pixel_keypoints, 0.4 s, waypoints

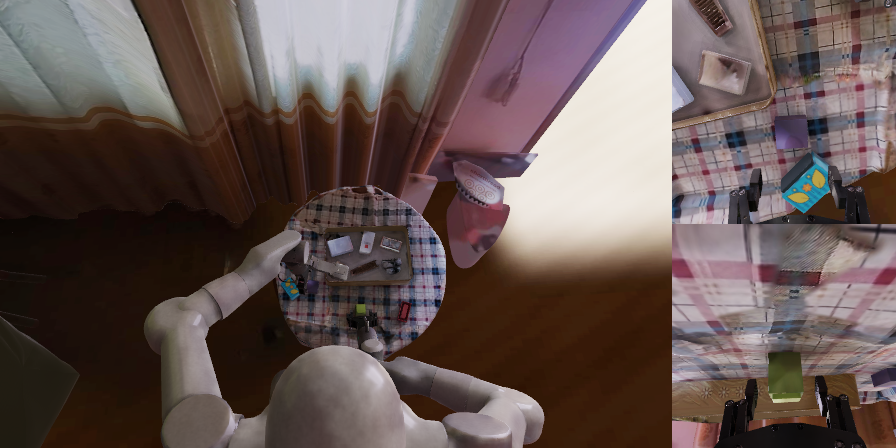R 81 289 1310, -4 -23 97, -100 3 -4, 54. L -95 178 1305, 10 42 90, -16 90 -40, 62. Camera 1353, 2 -42 -91

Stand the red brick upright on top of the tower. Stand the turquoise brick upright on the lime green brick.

R545670452556646456529642459 L464586484456612494472575488
